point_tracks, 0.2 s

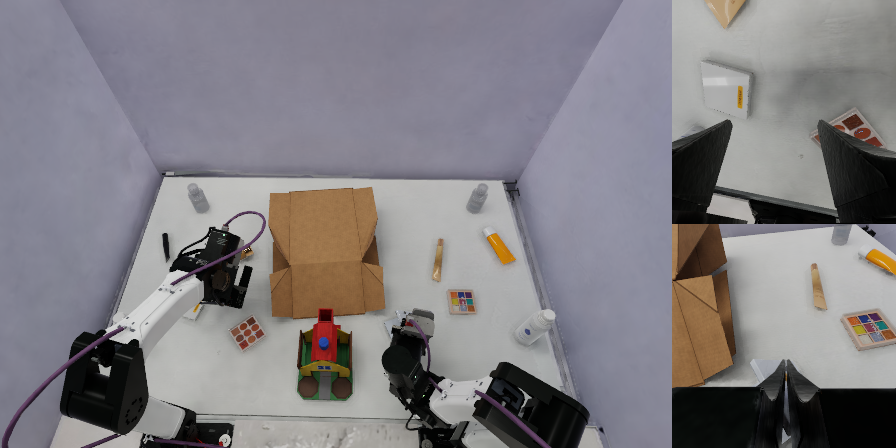R 176 221 936, 22 -72 65, 97 19 -13, 0. L -294 179 973, -18 18 97, 96 25 13, 84. Camera 980, -1 -56 -83
0: (404.4, 364.9, 0.858)
1: (405.7, 315.8, 0.938)
2: (414.1, 317.6, 0.935)
10: (211.2, 296.0, 0.857)
11: (238.0, 301.2, 0.980)
12: (196.3, 291.5, 0.967)

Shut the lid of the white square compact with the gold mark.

0: (398.4, 366.9, 0.863)
1: (400.1, 318.2, 0.944)
2: (408.4, 320.0, 0.941)
10: (196.4, 278.3, 0.866)
11: (225.7, 294.6, 0.980)
12: (185.5, 281.4, 0.976)
